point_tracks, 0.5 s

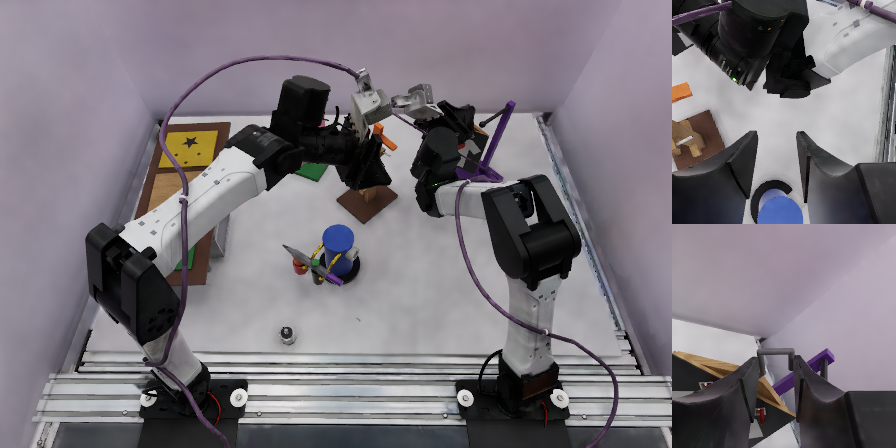R 278 -246 867, 40 -86 32, 54 -6 -84, 29. L 84 -95 708, 91 3 41, 27 71 -65, 34. Camera 827, -3 -54 -84
0: (446.2, 155.5, 0.828)
1: (454.4, 114.8, 0.887)
2: (472.4, 108.1, 0.846)
10: (320.8, 164.6, 0.659)
11: (388.4, 180.4, 0.691)
12: (378.0, 161.7, 0.726)

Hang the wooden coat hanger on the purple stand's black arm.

0: (454.9, 156.7, 0.809)
1: (469.1, 112.4, 0.854)
2: (476.9, 109.8, 0.837)
10: (320.8, 164.6, 0.659)
11: (388.4, 180.4, 0.691)
12: (378.0, 161.6, 0.726)
